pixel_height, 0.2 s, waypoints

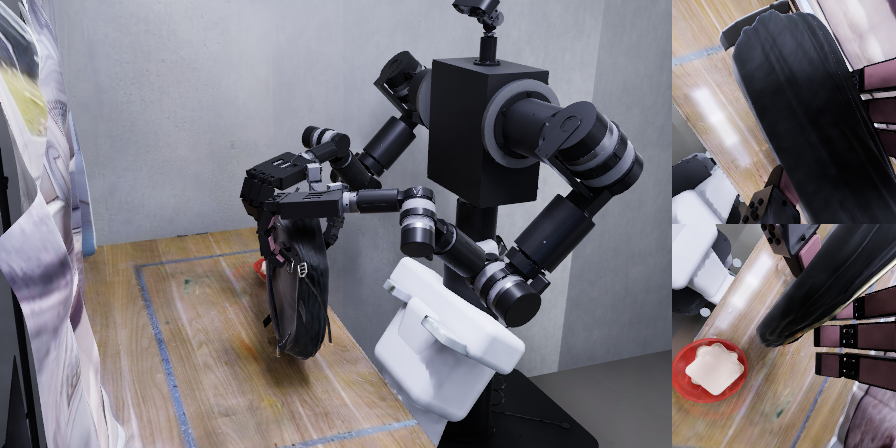R -137 651 1812, 20 50 -84, -94 34 -3, 42, tips -26 91 163, -20 148 174, -35 155 138, -34 174 111. L -80 619 1533, -29 50 82, 80 -34 49, 45, tips -45 -89 154, -6 -163 172, -21 -174 141, -32 -185 109. Camera 915, 0 34 94, 100 0 0

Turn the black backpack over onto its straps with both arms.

R284220265503499482499t500500500i500501501m500499500r500499500 L300248298506498484498t500500499i500500500m500500500r500500500
